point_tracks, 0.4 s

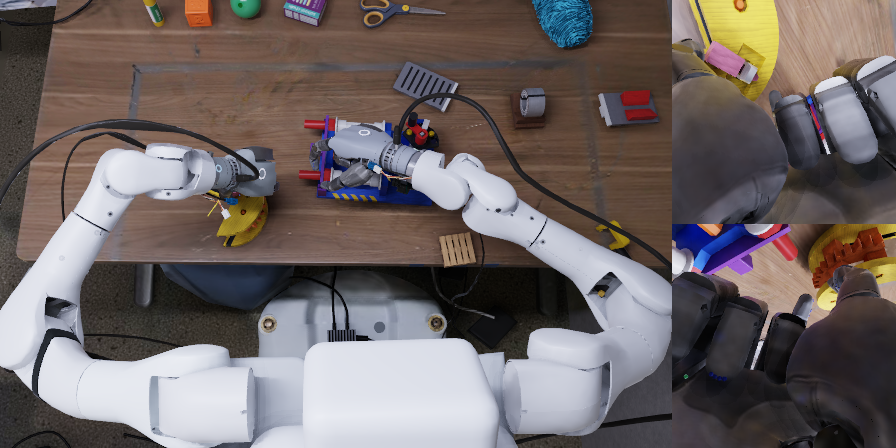R -29 -93 1205, -47 44 76, 38 88 -27, 29, tips -57 -149 229, -55 -185 229, -25 -142 130, -7 -151 124, 12 -154 121. L -182 -79 1244, -35 -13 93, 90 -31 30, 73, tips -62 124 229, -64 211 228, -20 146 129, -1 148 123, 18 153 118. Camera 1279, 0 -29 -96
0: (351.8, 142.3, 1.114)
1: (316.4, 164.9, 1.212)
2: (325.9, 186.8, 1.199)
3: (-0.057, -0.149, 0.229)
4: (-0.055, -0.185, 0.229)
5: (-0.025, -0.142, 0.130)
6: (-0.007, -0.151, 0.124)
7: (0.012, -0.154, 0.121)
10: (259.1, 189.3, 1.133)
11: (266.6, 177.9, 1.258)
12: (222.4, 191.5, 1.230)
13: (-0.062, 0.124, 0.229)
14: (-0.064, 0.211, 0.228)
15: (-0.020, 0.146, 0.129)
16: (-0.001, 0.148, 0.123)
17: (0.018, 0.153, 0.118)

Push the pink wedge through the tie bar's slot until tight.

0: (351.9, 142.3, 1.114)
1: (316.2, 164.3, 1.213)
2: (326.2, 187.5, 1.198)
3: (-0.057, -0.150, 0.229)
10: (259.0, 189.5, 1.143)
11: (267.0, 178.1, 1.268)
12: (222.3, 191.9, 1.240)
